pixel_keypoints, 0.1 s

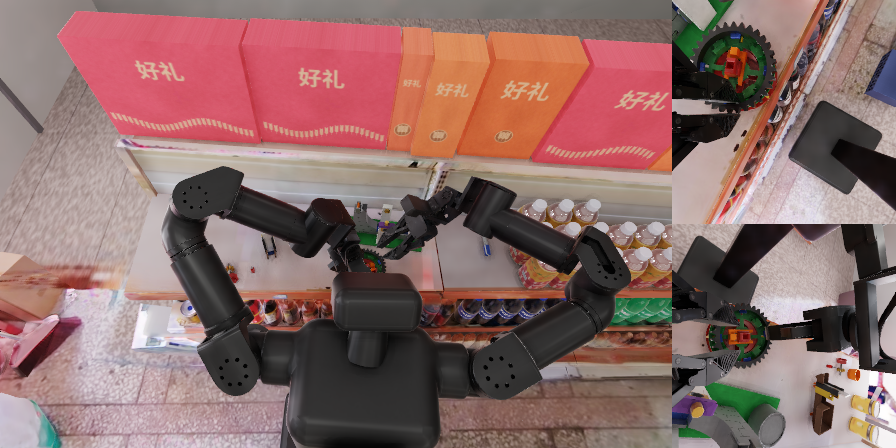R 137 76 1099, -65 56 52, -29 -81 50, 32. L 35 146 1126, 7 49 87, -90 41 -16, 14. Camera 1088, 1 -53 -85

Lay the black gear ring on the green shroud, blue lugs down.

R580505500552554498544527502 L511548501510575502515571500
